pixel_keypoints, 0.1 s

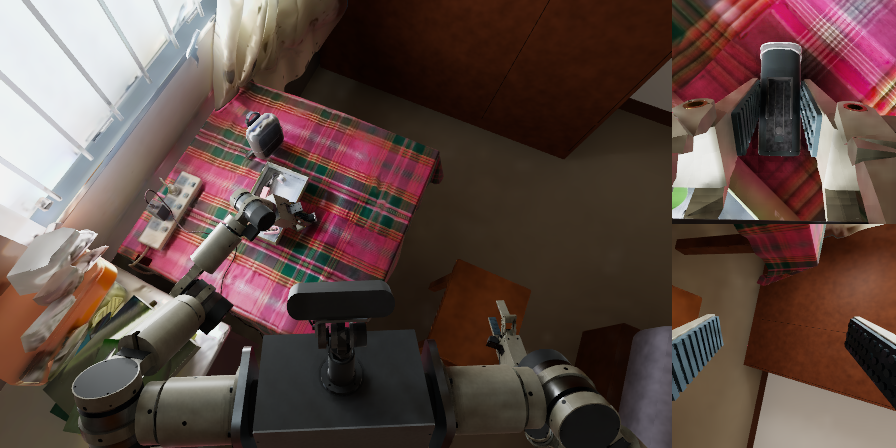R 447 239 1146, -3 -72 69, -1 -69 -73, 76. L -99 -15 1320, 47 15 87, 33 88 -33, 25. Camera 1248, 1 -36 -93

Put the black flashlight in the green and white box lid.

L448483500471497503468489497
